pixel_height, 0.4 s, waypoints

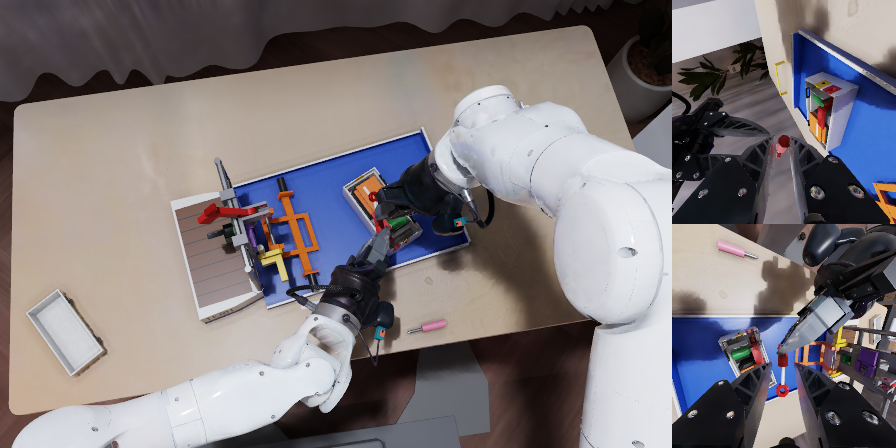R 83 844 300, -42 90 -10, -86 -43 -29, 27. L 68 874 273, 43 23 87, -42 91 -3, 14. Camera 999, 0 95 32, 100 0 0

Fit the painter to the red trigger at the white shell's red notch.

R381219133496500500499 L378235124500500500486
